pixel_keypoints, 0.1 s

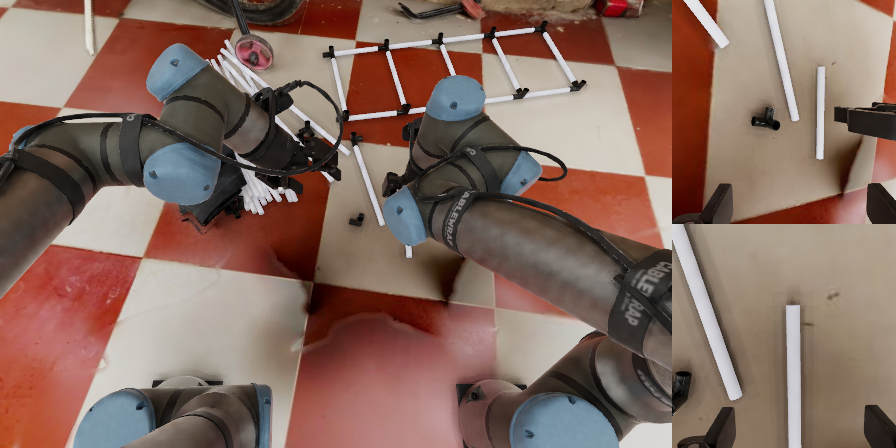R 173 -48 764, 1 42 91, 100 1 -1, 86. L -30 -78 649, 57 34 75, 82 -23 -52, 87. Camera 760, 0 -41 -91

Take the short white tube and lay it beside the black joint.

R595399424555450435607451435 L441393500508426497462452502
